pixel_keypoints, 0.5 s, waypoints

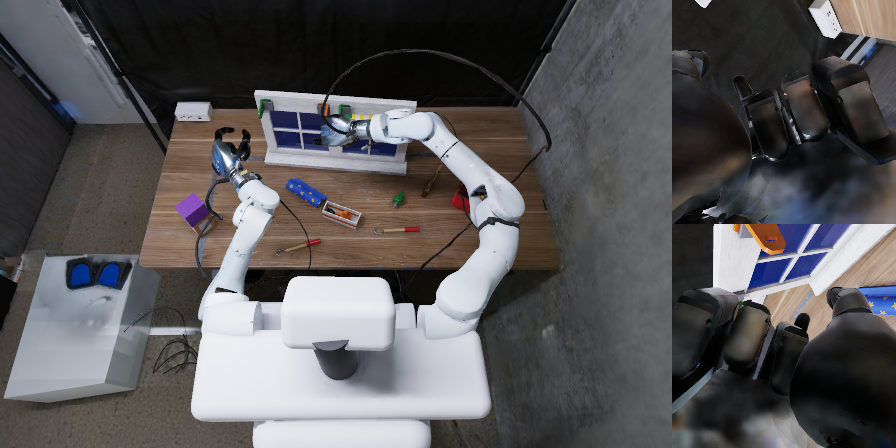R -21 -264 1264, -12 -14 98, 97 20 15, 27, tips -22 -143 243, -22 -181 244, -5 -142 145, 20 -138 143, 37 -147 131. L -292 -278 1197, 23 -71 66, -97 -11 22, 26, tips -42 149 230, -42 185 228, -20 155 132, 0 156 130, 15 166 116. Camera 1308, -2 -46 -89

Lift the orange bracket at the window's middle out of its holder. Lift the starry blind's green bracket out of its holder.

R492343499486338498499342494i500499500r500500500 L401355507406323507417321511i500501500
